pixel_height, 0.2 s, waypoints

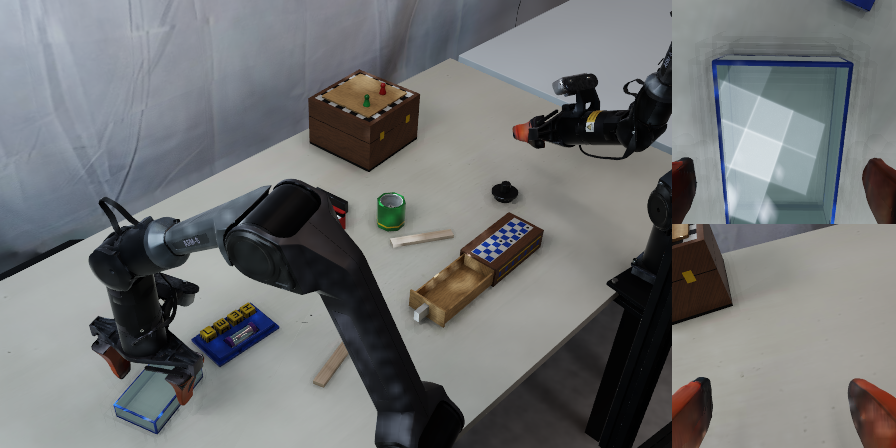R 359 764 1215, -56 45 69, 82 20 53, 71. L -247 829 690, 0 100 -1, 90 0 -44, 92. Camera 870, 0 63 78, 100 0 0

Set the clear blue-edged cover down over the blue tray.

R535128106500500500501 L156387025499501498501
